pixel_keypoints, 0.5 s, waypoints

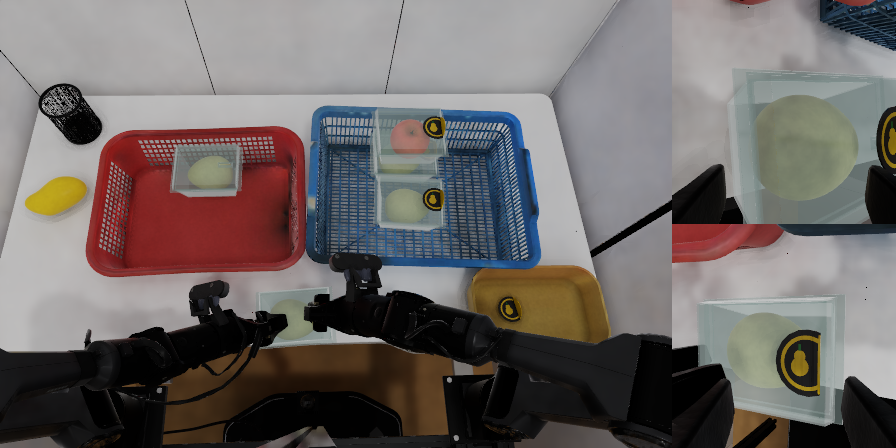R -10 139 767, -46 8 89, 89 9 45, 57. L -124 172 815, 56 -4 83, 80 -22 -55, 71. Camera 902, 3 -39 -92

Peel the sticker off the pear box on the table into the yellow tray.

R525630511478624525514624508 L372669504442637509408650502
